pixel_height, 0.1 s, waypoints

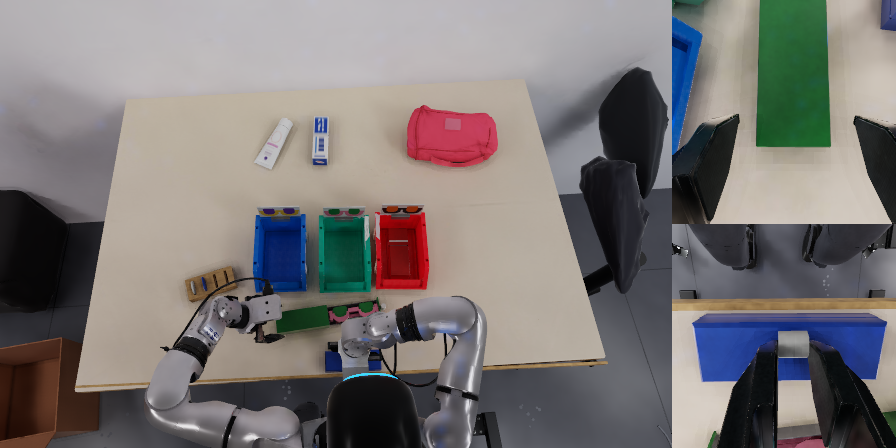R 37 985 115, 1 98 -21, -100 0 -4, 16. L -126 984 206, 64 77 8, 14 -1 -99, 65. Camera 1035, 0 91 41, 100 0 0

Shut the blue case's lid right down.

R354363046502501500513 L279321051501499500502
